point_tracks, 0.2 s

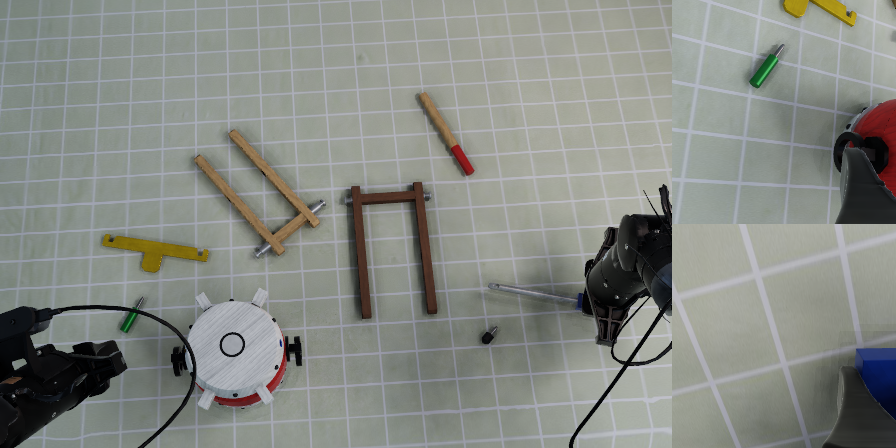R 330 100 1079, 0 37 93, -19 91 -37, 20. L -260 144 924, 28 -20 94, 90 -30 -33, 24. Camera 1074, 0 -37 -93
0: (624.4, 272.7, 0.967)
1: (595.6, 288.1, 1.086)
2: (593.2, 317.3, 1.072)
10: (31.0, 398.2, 0.811)
11: (115.3, 350.2, 0.917)
12: (82.6, 360.1, 0.931)

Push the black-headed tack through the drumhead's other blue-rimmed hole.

0: (620.1, 278.6, 0.986)
1: (591.7, 301.3, 1.101)
2: (590.3, 315.8, 1.093)
10: (31.0, 397.9, 0.811)
11: (115.2, 350.1, 0.917)
12: (82.5, 360.0, 0.932)
